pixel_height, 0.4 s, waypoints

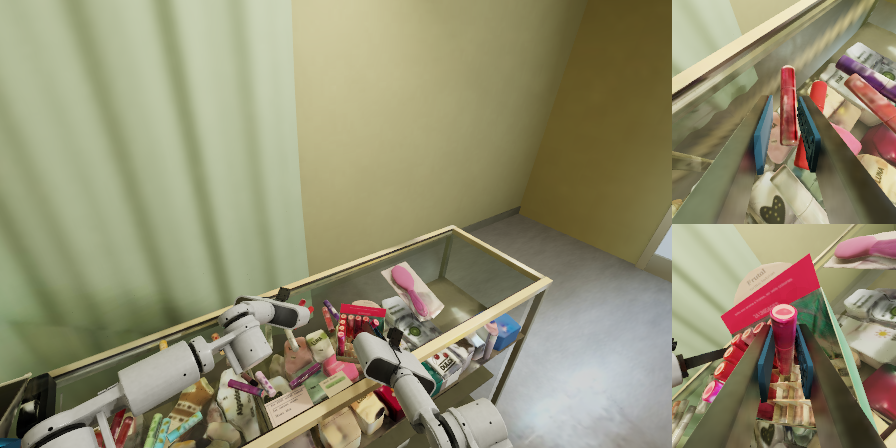R 89 613 545, -22 29 93, 83 56 2, 16. L -118 658 654, 22 66 71, 96 0 -29, 19. Base. Camera 697, 0 50 86, 100 -1 0

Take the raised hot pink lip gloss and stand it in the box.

R369331073497500481484 L293311029500500500501
